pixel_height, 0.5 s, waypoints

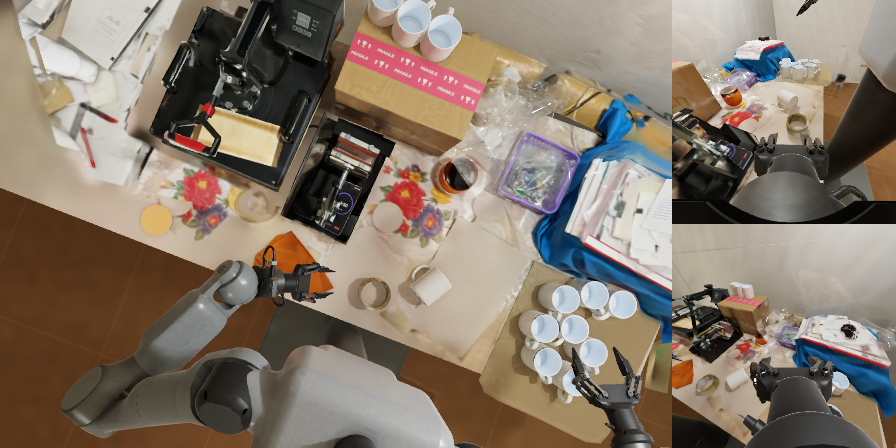R 555 972 -219, -2 59 80, 100 3 0, 89. L -13 1187 -91, 77 64 -4, -10 7 -99, 56. Camera 1331, 0 100 5, 100 0 0

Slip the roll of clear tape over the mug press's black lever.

L352300113497534513490
